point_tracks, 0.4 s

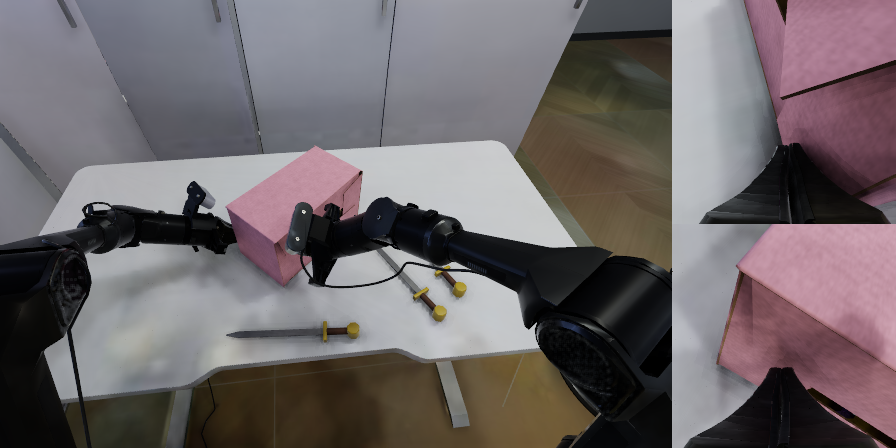R -63 48 635, -61 20 76, 18 -90 39, 0. L -201 22 737, 74 9 67, 58 43 -69, 0. Camera 607, 0 -65 -76
0: (342.7, 238.8, 0.543)
1: (300.3, 255.1, 0.631)
2: (302.7, 244.9, 0.638)
10: (183.4, 229.7, 0.656)
11: (243.5, 236.4, 0.730)
12: (239.8, 232.1, 0.744)

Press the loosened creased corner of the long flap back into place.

0: (342.2, 239.0, 0.543)
1: (299.7, 255.2, 0.630)
2: (302.1, 244.9, 0.638)
10: (186.4, 223.9, 0.645)
11: (248.0, 229.1, 0.716)
12: (244.3, 224.7, 0.730)
